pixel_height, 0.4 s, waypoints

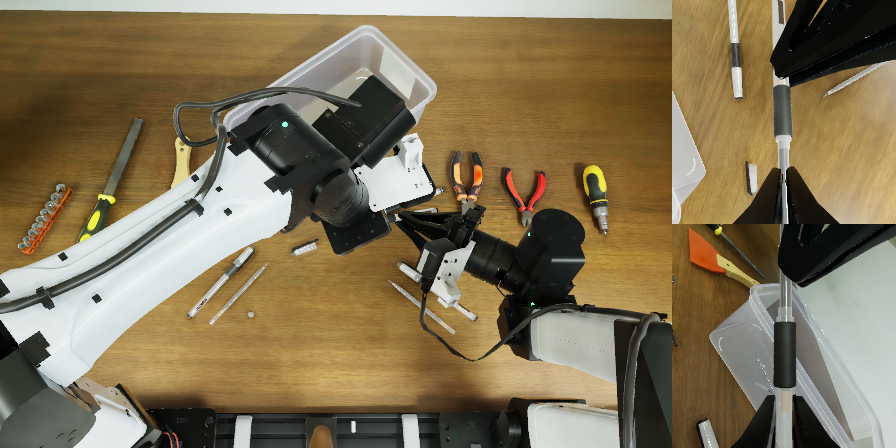R 104 607 237, -85 15 50, 21 -77 60, 10. L 42 564 220, 31 94 14, 37 1 -93, 3. Camera 747, 1 93 36, 100 -1 0

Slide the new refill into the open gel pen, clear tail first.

R407220140500500500490 L369219177500500501497
